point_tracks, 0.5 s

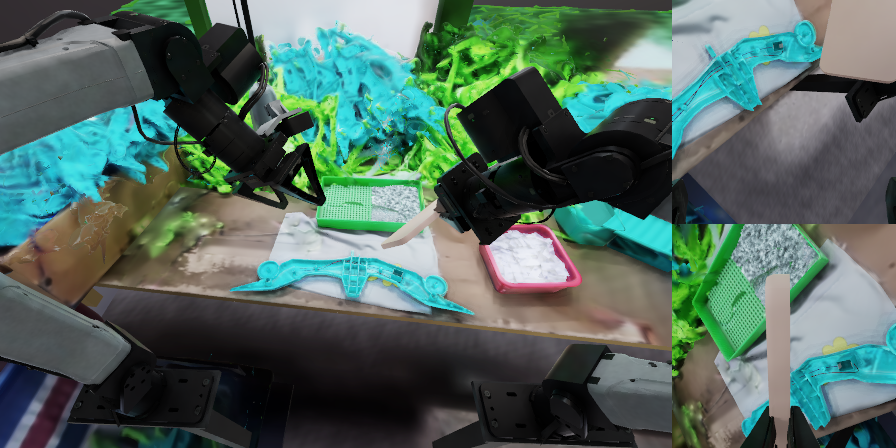R 163 -23 468, -20 11 97, 57 82 2, 9. L -57 -37 452, 63 58 51, 63 0 -78, 97. Camera 553, -1 -64 -76
0: (501.1, 192.4, 0.351)
1: (438.7, 201.3, 0.467)
2: (449.4, 216.8, 0.468)
10: (230.1, 139.0, 0.390)
11: (320.5, 195.5, 0.406)
12: (277.1, 200.8, 0.497)

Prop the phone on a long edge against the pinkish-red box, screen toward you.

0: (544.9, 196.7, 0.350)
1: (486.3, 225.4, 0.466)
2: (494.5, 236.7, 0.460)
10: (223.9, 144.5, 0.394)
11: (312.0, 202.8, 0.417)
12: (265.8, 206.6, 0.502)
